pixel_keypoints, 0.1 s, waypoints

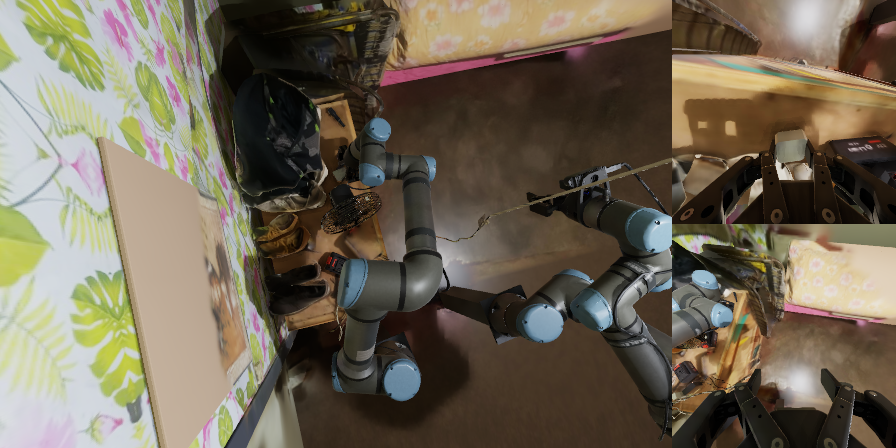R 537 -89 1003, -17 -36 92, 94 -35 4, 88. L 23 -184 1418, -32 32 89, 41 90 -17, 44. Camera 1419, 0 -10 -99

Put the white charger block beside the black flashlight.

L521389495508414499508405494
